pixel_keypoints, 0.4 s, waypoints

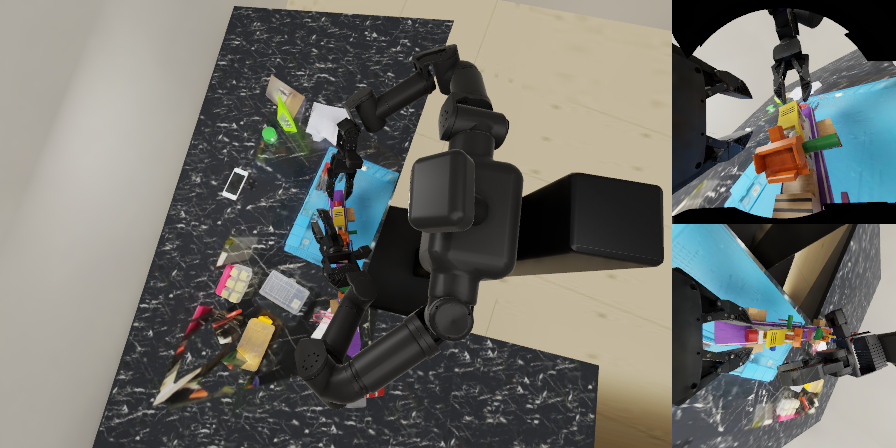R 3 -95 1190, -11 84 53, -96 4 -26, 45. L -64 -25 1139, -38 -73 57, -31 68 67, 65. Camera 1259, 0 -19 -98

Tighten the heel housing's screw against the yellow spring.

R515416514512463514495460496 L494529500478503503485475497
